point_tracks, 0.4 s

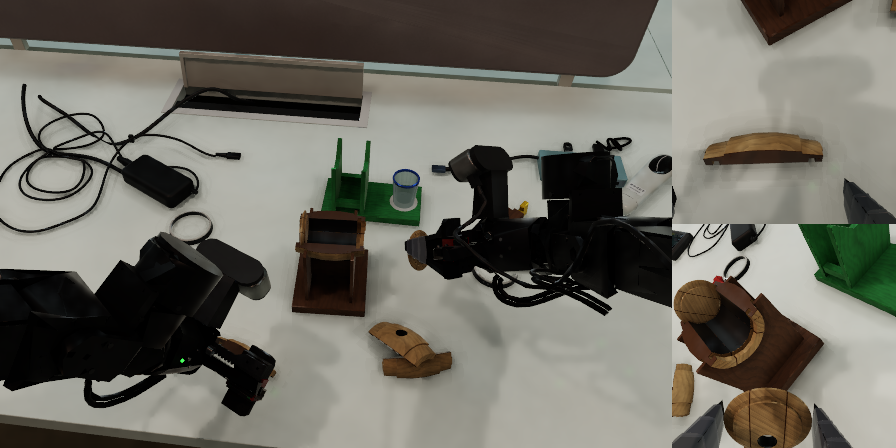R 102 25 671, -74 1 67, 67 -5 74, 46. L -118 138 637, 30 25 92, 83 40 -38, 87. Camera 611, 0 -69 -73
0: (527.2, 247.5, 0.591)
1: (409.0, 248.4, 0.647)
2: (441.3, 243.8, 0.696)
10: (162.2, 345.1, 0.527)
11: (264.8, 377.3, 0.617)
12: (189.4, 329.2, 0.658)

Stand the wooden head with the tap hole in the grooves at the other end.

0: (514.9, 237.8, 0.600)
1: (394.8, 231.3, 0.633)
2: (413.6, 217.4, 0.679)
10: (162.4, 345.5, 0.527)
11: (265.5, 377.9, 0.617)
12: (189.2, 329.3, 0.658)
